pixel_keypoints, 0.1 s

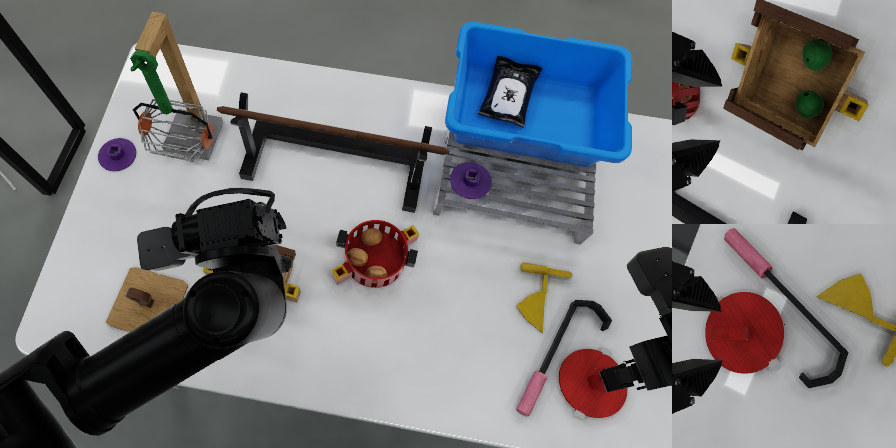R 409 215 772, 0 40 92, 97 -21 9, 44. L -93 33 829, 15 12 98, -17 -98 14, 46. Camera 896, 0 -39 -92

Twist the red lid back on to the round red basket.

R832703500765731500804717500 L428525511446509510455566508
